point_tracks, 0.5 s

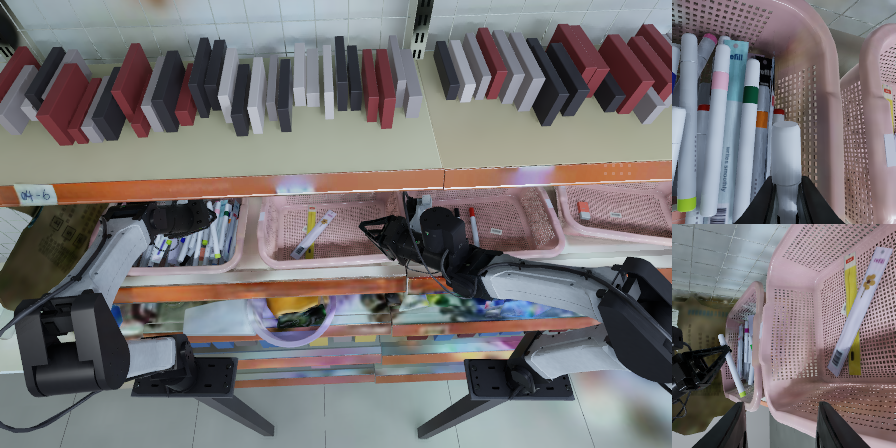R 69 13 827, -75 -28 60, 42 49 76, 33. L -290 -17 892, 33 -6 94, 90 -29 -33, 11. Camera 867, -1 -55 -84
0: (418.5, 247.8, 0.755)
1: (364.2, 223.7, 0.806)
2: (373.2, 235.9, 0.847)
10: (171.4, 219.0, 0.779)
11: (214.8, 214.6, 0.887)
12: (204.0, 218.5, 0.898)

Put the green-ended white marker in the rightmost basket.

0: (418.5, 247.8, 0.755)
1: (364.1, 223.7, 0.806)
2: (373.3, 235.9, 0.847)
10: (182.6, 215.1, 0.778)
11: (232.8, 206.3, 0.869)
12: (228.1, 210.4, 0.880)
